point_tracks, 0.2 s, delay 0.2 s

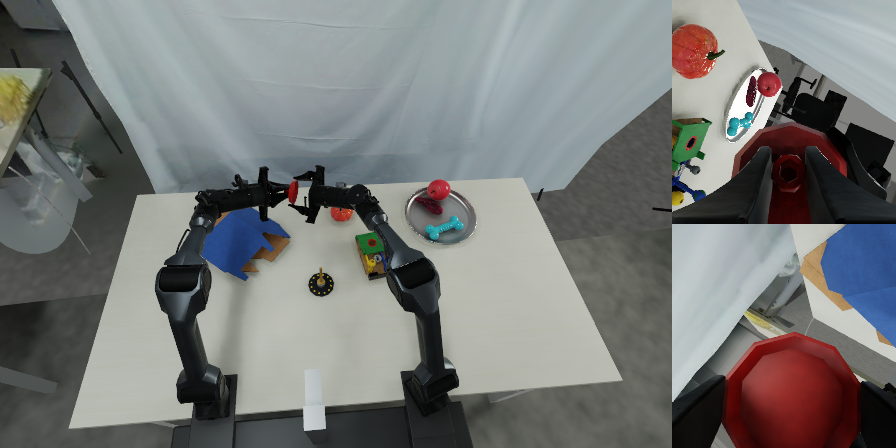R -115 -92 1035, -82 -14 56, -18 98 -2, 74. L -147 -98 1039, 83 -21 52, 10 -86 -50, 18. Camera 1054, 3 -56 -83
0: (329.6, 196.5, 0.968)
1: (299.7, 176.9, 1.036)
2: (293.7, 208.2, 1.034)
10: (247.1, 197.6, 0.976)
11: (286.3, 184.9, 1.030)
12: (285.9, 196.7, 1.049)

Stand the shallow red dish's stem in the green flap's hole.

0: (329.6, 196.7, 0.969)
1: (299.6, 177.7, 1.037)
2: (293.9, 207.7, 1.035)
10: (247.1, 197.7, 0.976)
11: (286.5, 182.2, 1.025)
12: (285.9, 199.4, 1.053)
